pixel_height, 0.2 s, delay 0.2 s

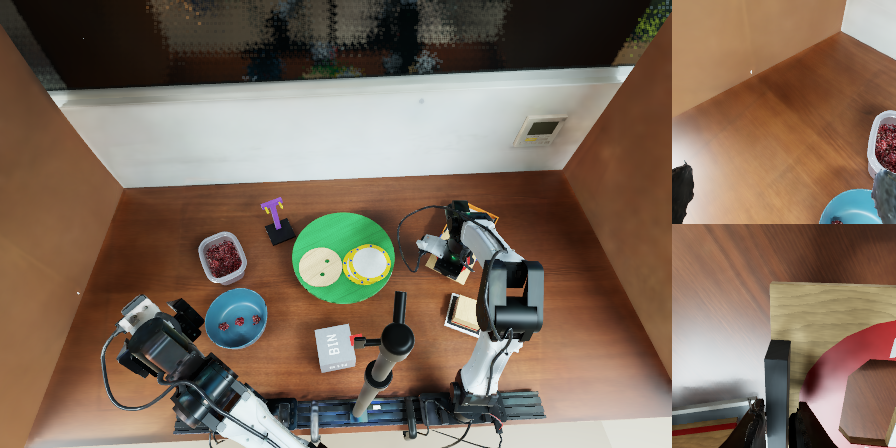R 299 941 462, 2 100 2, 53 -2 85, 10. L -363 673 222, -70 45 55, 62 -1 79, 90. Camera 1012, -1 83 55, 100 2 0

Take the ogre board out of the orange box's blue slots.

R448267079502501501499 L152325340500500500500
